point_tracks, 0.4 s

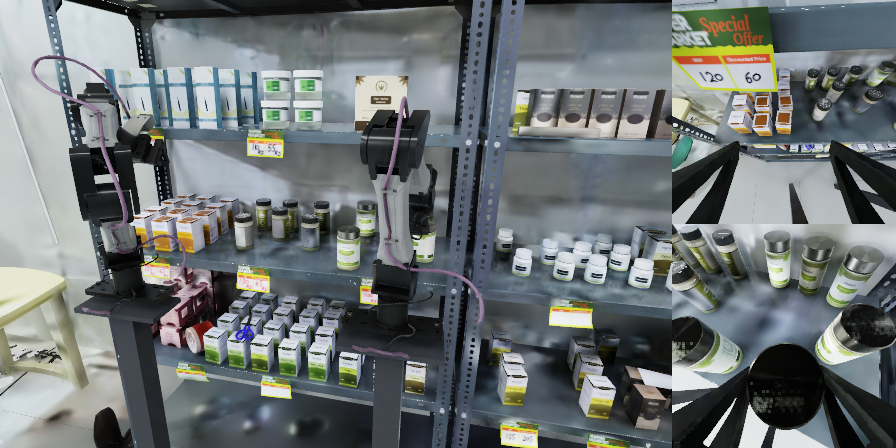R 173 19 1116, -14 35 93, 99 -4 16, 65. L -489 -168 1064, 19 26 95, 97 10 -22, 90. Camera 477, 0 -95 -31
0: (412.4, 214.9, 1.005)
1: (383.7, 231.6, 1.109)
2: (413.5, 230.3, 1.123)
10: (117.7, 139.3, 0.951)
11: (167.9, 161.4, 1.053)
12: (131.5, 158.9, 1.076)

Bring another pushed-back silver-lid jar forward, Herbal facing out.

0: (412.8, 220.4, 1.008)
1: (384.6, 235.1, 1.112)
2: (410.2, 233.0, 1.128)
